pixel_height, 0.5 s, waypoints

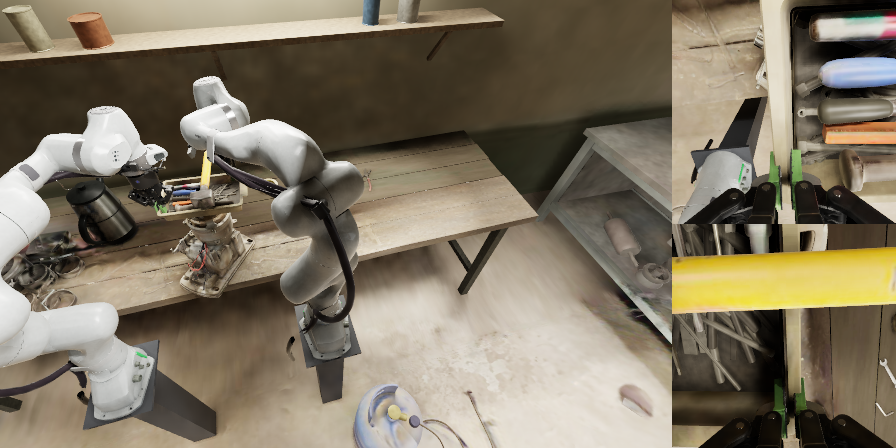R -363 740 870, -4 100 3, -18 -3 98, 9. L -569 751 715, 1 100 -3, 98 -1 18, 10. Camera 1154, 0 76 66, 100 0 0

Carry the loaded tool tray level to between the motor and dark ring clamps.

R209177421495500504491 L130210421503499501490
